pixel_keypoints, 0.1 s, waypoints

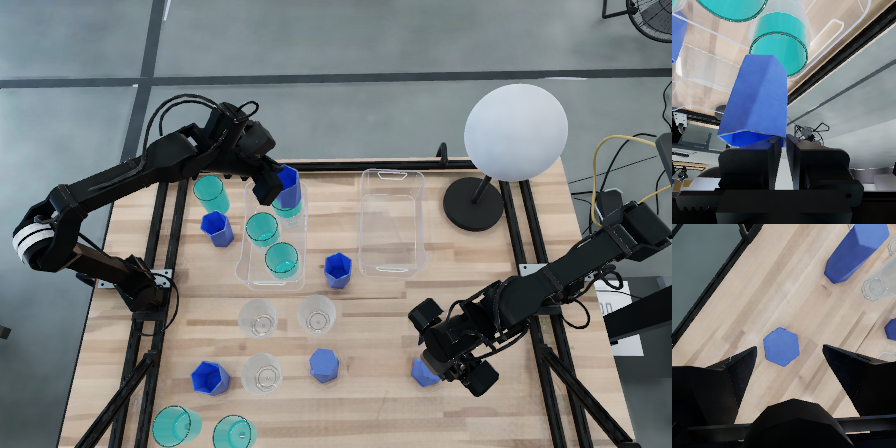R 199 265 853, -26 59 76, -60 -72 35, 75. L -126 -121 936, 63 2 77, -50 -76 42, 4. Camera 1018, -1 -43 -90

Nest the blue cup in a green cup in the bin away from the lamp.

R629667503618733502583671505 L397404504440411502444419505
